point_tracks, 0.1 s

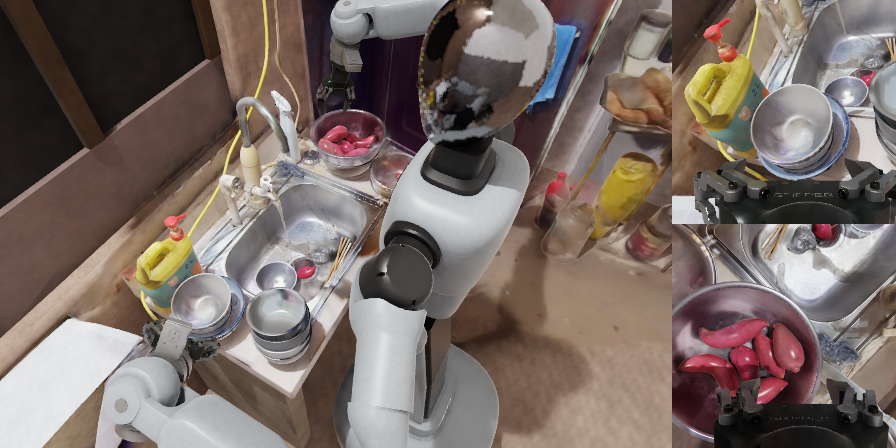R -11 -337 1308, -17 58 80, -96 9 -27, 69. L -308 217 903, -14 -9 99, 93 34 16, 102. Camera 1039, -1 -64 -77
0: (339.3, 79.6, 1.212)
1: (346.3, 112.6, 1.320)
2: (318.1, 113.3, 1.296)
10: (176.0, 349.4, 0.784)
11: (217.1, 336.2, 0.913)
12: (160.1, 318.8, 0.893)

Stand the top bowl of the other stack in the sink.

0: (339.3, 79.6, 1.212)
1: (346.4, 112.6, 1.320)
2: (318.0, 113.2, 1.296)
10: (186.1, 332.4, 0.831)
11: (229.8, 330.9, 0.951)
12: (181.2, 304.6, 0.951)
